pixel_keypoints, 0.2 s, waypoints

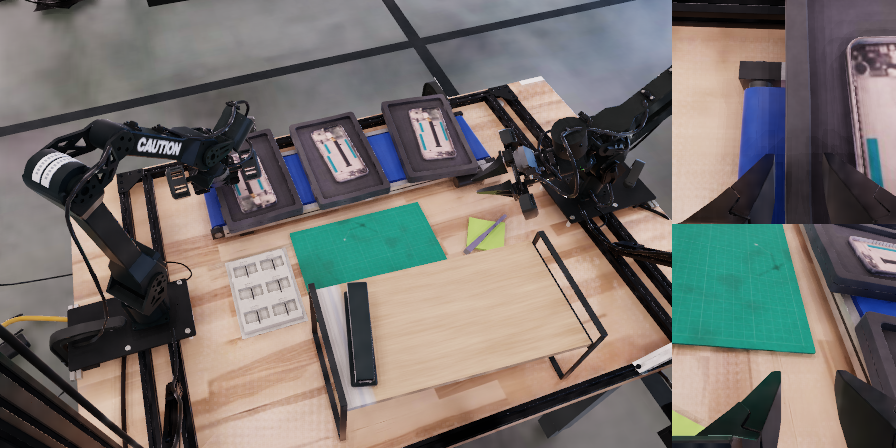R 292 -78 1049, -89 27 36, -15 -93 33, 23. L -253 -92 1099, -19 7 98, 94 -27 20, 19. Camera 894, 0 -60 -80

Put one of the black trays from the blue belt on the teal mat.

R705414500646454501641430499 L380423506389434505374441506
